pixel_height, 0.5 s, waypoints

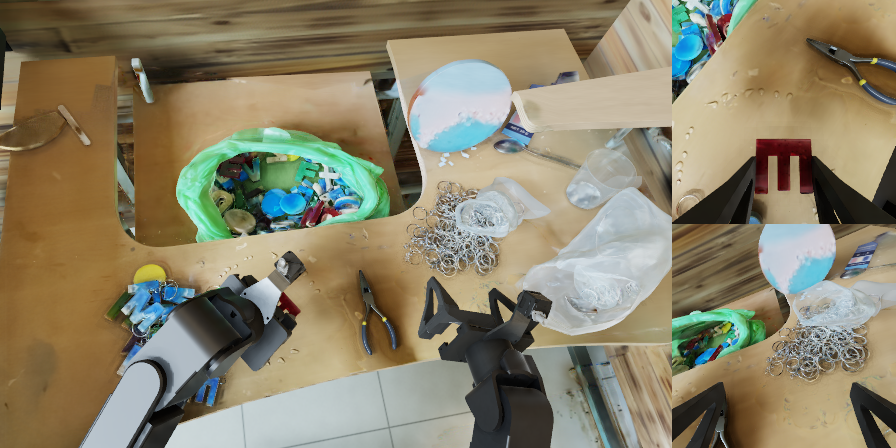R 235 601 196, -9 36 93, 95 30 -3, 99. L -17 634 173, 42 82 40, 70 -1 -71, 41. Camera 750, 9 90 43, 100 -10 0

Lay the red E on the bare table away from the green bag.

L180271138508445498493
